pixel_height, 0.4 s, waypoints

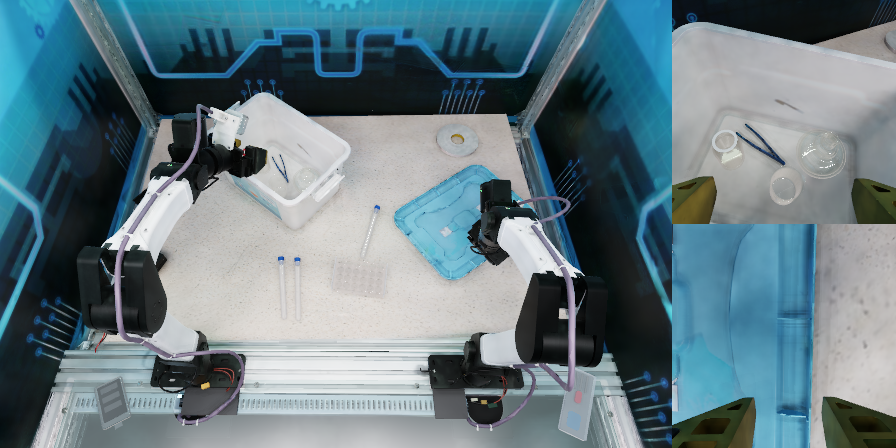R 366 879 443, 26 93 25, 59 5 -80, 31. L -200 722 617, 46 52 72, 87 -11 -48, 66. Camera 953, 0 87 50, 100 0 0

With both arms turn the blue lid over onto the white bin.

R490254065492504499499 L246150268523521493501
